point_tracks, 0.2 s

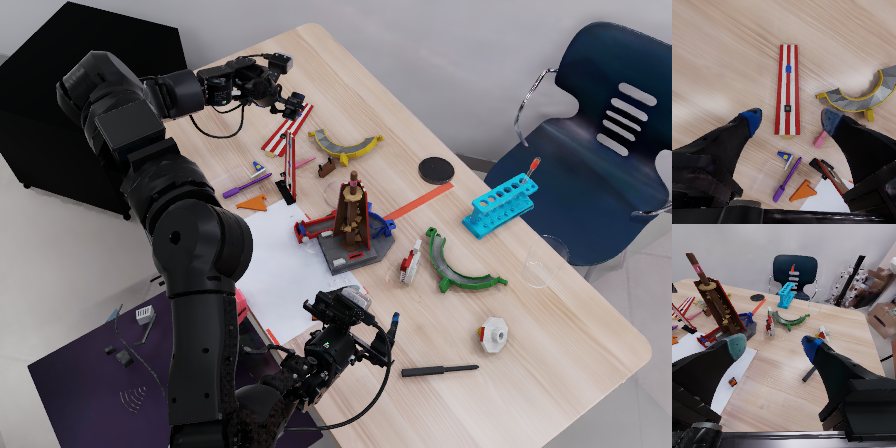R 65 128 999, 58 -48 66, 80 50 -34, 71. L -124 -262 1402, 23 14 96, 90 36 -27, 73. Camera 1094, 1 -57 -82
0: (332.8, 348.0, 0.920)
1: (353.6, 287.7, 1.014)
2: (399.4, 318.2, 0.983)
10: (263.5, 90.7, 1.287)
11: (299.6, 115.2, 1.390)
12: (264.2, 102.8, 1.415)

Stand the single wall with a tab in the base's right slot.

0: (332.7, 347.9, 0.920)
1: (353.5, 287.7, 1.014)
2: (399.3, 318.1, 0.983)
10: (260.9, 102.5, 1.290)
11: (296.4, 124.9, 1.396)
12: (260.8, 111.3, 1.418)
